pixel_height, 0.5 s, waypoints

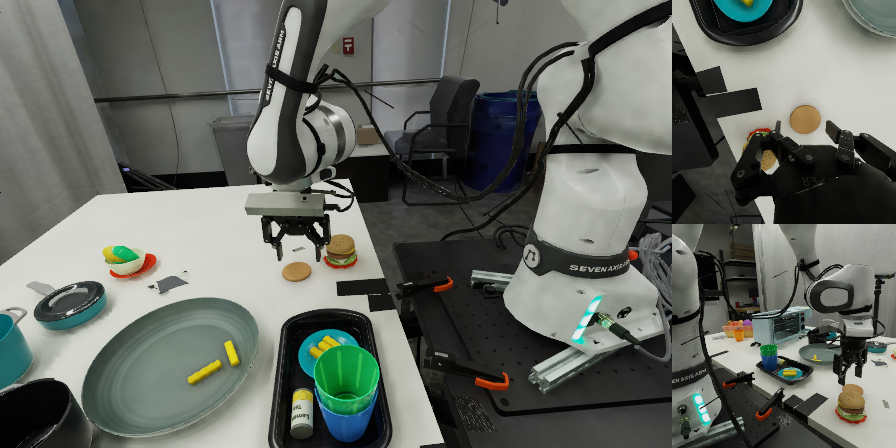R -94 401 588, 0 100 -2, -99 0 12, 79. Camera 449, -2 48 88, 100 4 0

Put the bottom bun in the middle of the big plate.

R296259040502500500499
